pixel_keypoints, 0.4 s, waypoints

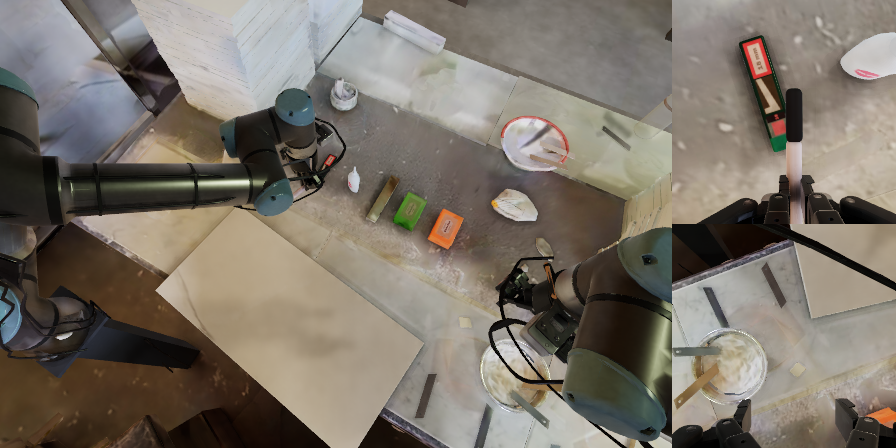R 319 164 622, 0 40 91, -64 -70 31, 72. L -82 -110 990, 0 41 91, 68 67 -30, 12. Camera 907, 0 -41 -91

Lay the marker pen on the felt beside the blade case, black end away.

R722620500 L465364554471405551466401546
